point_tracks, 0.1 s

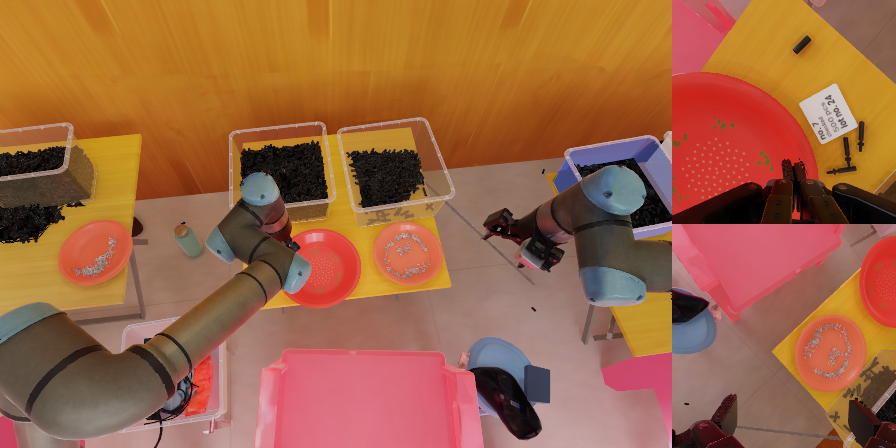R 355 54 889, -17 33 93, -79 -61 7, 88. L -138 64 1156, 8 44 89, -71 -60 36, 4. Camera 1129, 0 -47 -88
0: (537.8, 231.9, 0.778)
1: (523.8, 265.1, 0.885)
2: (482.4, 234.0, 0.893)
10: (277.3, 228.3, 1.049)
11: (283.3, 244.4, 1.160)
12: (289.1, 249.8, 1.151)

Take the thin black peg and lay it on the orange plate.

0: (499.4, 221.9, 0.829)
1: (482.2, 263.2, 0.925)
2: (450.4, 225.4, 0.943)
10: (300.6, 228.0, 1.036)
11: (308.2, 243.8, 1.147)
12: (310.9, 249.9, 1.138)
